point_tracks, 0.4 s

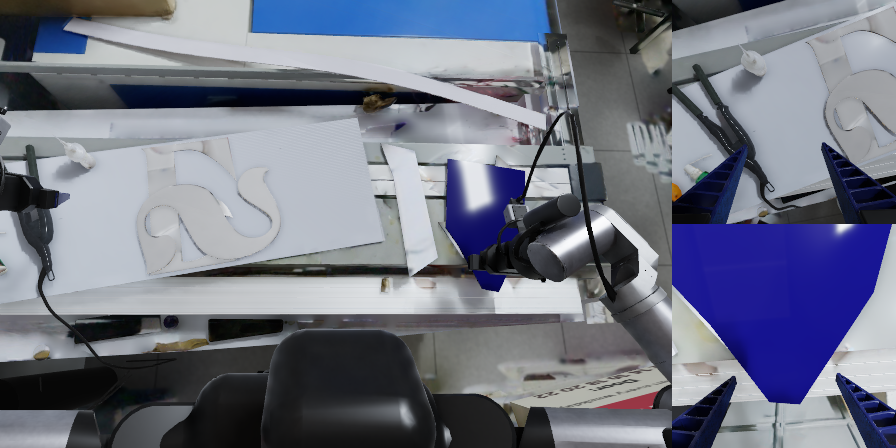R 337 94 855, -5 18 98, 100 6 4, 100. L -506 -57 696, 1 -11 99, 98 18 1, 79. Camera 860, 5 -26 -96
0: (523.8, 263.8, 0.737)
1: (467.3, 266.8, 0.852)
2: (522.7, 269.9, 0.857)
10: (-19.4, 193.8, 0.576)
11: (70.7, 196.2, 0.696)
12: (14.1, 186.0, 0.695)

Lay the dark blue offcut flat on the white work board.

0: (520.4, 263.8, 0.748)
1: (465.0, 266.5, 0.864)
2: (519.9, 270.0, 0.868)
10: (-19.4, 193.9, 0.576)
11: (70.9, 196.3, 0.696)
12: (13.9, 185.9, 0.695)
